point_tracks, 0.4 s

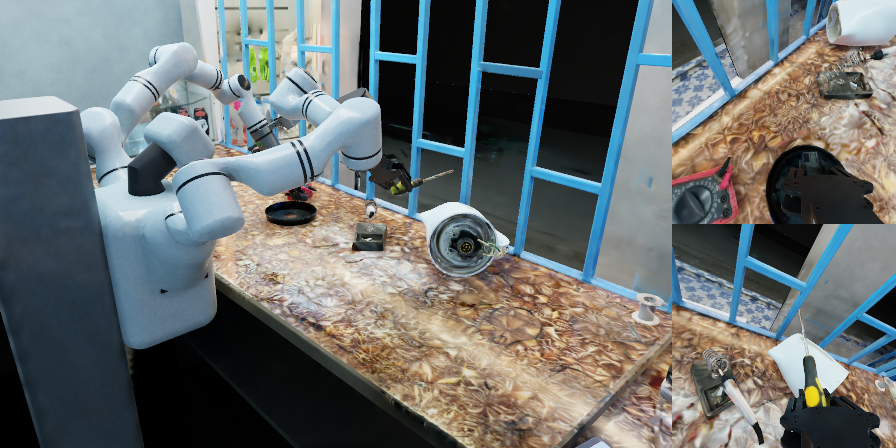R 144 -80 1142, 67 52 53, 68 -14 -72, 29. L -103 -84 1468, 49 83 26, -15 38 -91, 25. Camera 559, 0 -92 -39
0: (367.1, 154.8, 1.079)
1: (393.6, 189.5, 1.160)
2: (410.8, 185.3, 1.125)
10: (276.8, 157.2, 1.436)
11: (297.5, 196.8, 1.447)
12: (301.0, 191.5, 1.488)

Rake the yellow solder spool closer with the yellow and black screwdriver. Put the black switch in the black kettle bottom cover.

0: (385.1, 159.2, 1.045)
1: (417.7, 193.4, 1.113)
2: (425.2, 191.3, 1.099)
10: (277.1, 156.9, 1.436)
11: (298.8, 195.0, 1.458)
12: (300.4, 192.6, 1.476)
